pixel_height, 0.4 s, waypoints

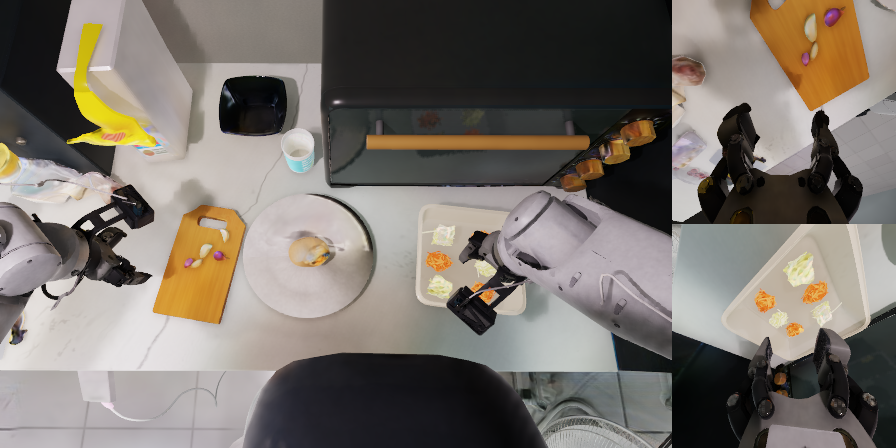R 259 748 156, -1 100 6, -74 -5 67, 60. L -370 767 164, 15 98 15, 70 0 -71, 76. Camera 877, 0 96 29, 100 0 0

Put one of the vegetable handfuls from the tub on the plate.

R496283114487486489499 L130261110500500500501
